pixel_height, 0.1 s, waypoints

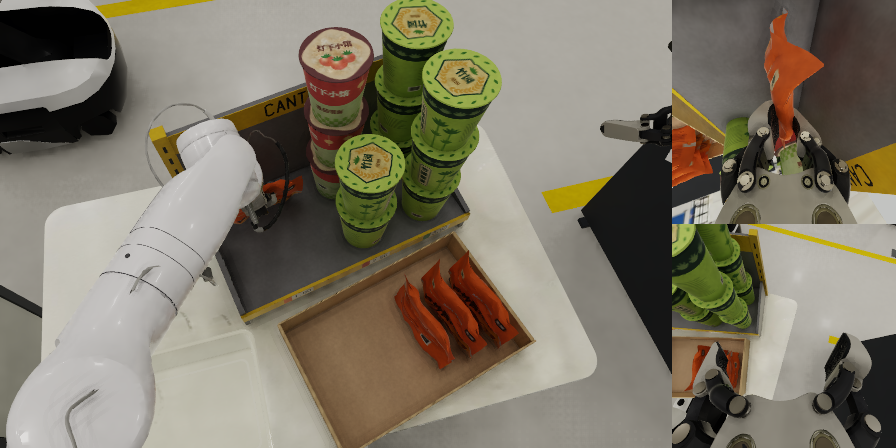R 397 490 425, -42 57 70, 86 0 51, 125. L -138 720 425, 2 92 38, -43 -34 84, 16. Camera 897, 0 89 46, 100 0 0

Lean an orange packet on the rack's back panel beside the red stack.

R637107408500498500501 L258197167500500500484
